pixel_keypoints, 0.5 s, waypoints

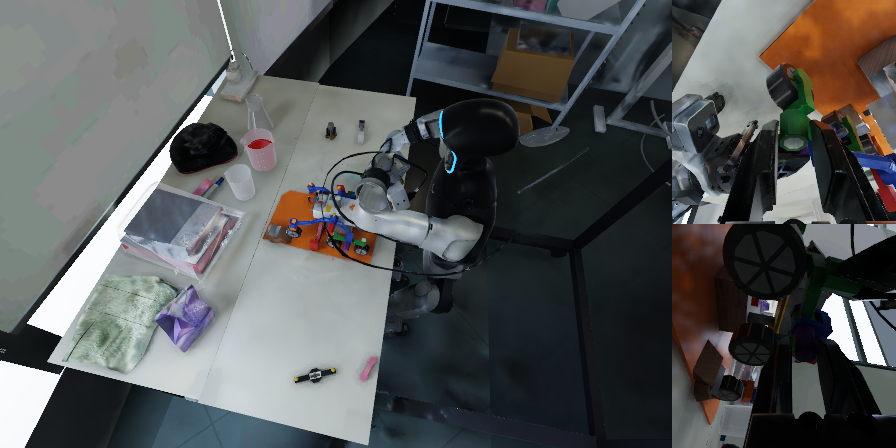R 85 -107 1028, -47 70 -54, 27 -47 -84, 14. L 118 -83 994, -14 34 93, -86 43 -28, 18. Camera 902, 0 -53 -85

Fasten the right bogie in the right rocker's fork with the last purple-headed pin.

R544410500528450495529444506 L552415476533452477548441481
